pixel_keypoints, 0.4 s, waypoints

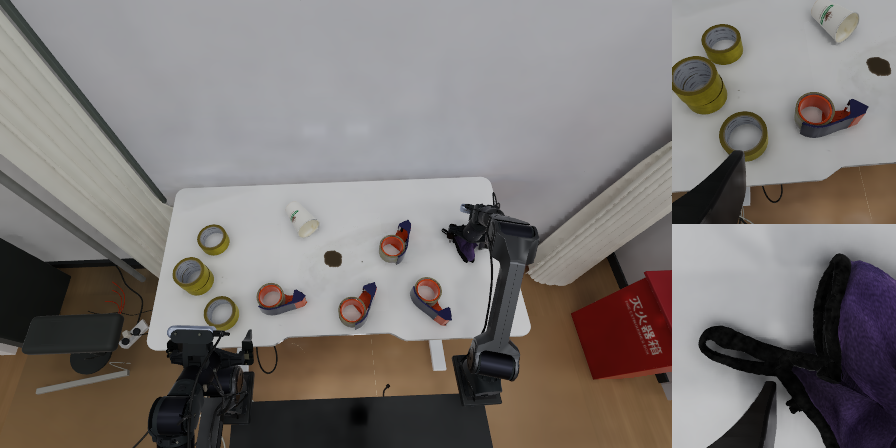R 445 63 1275, 5 42 91, 95 26 -17, 93. L -253 243 810, 4 -32 95, 100 0 -5, 124. Camera 1180, -2 -47 -88

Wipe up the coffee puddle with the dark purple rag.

R639506501620524497636530505
